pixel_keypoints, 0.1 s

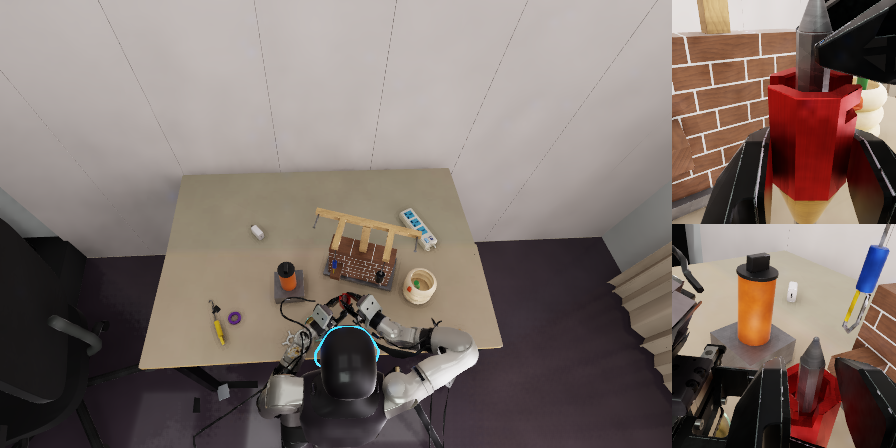R 32 221 1051, -75 -44 50, 64 -67 36, 27. L 30 240 1096, 74 -60 30, 67 62 -40, 34. Camera 1189, 3 -56 -83

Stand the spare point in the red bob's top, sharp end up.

R547649494508625493520603496 L480656500511619506508613494
